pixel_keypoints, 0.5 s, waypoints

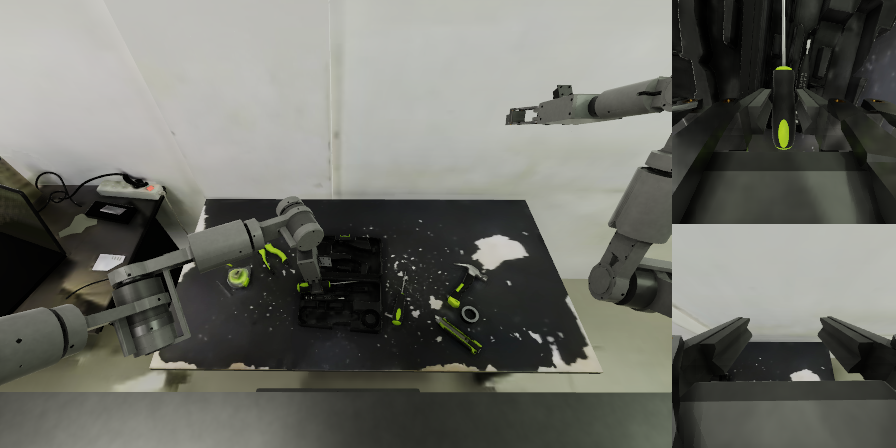R 444 -241 741, -1 -21 98, 100 0 1, 73. L -52 176 938, 12 60 79, 12 78 -61, 28. Base. Camera 919, 0 -59 -81

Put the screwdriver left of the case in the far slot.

R726336501670345501710345501 L482557502489592512489582493 B500500500
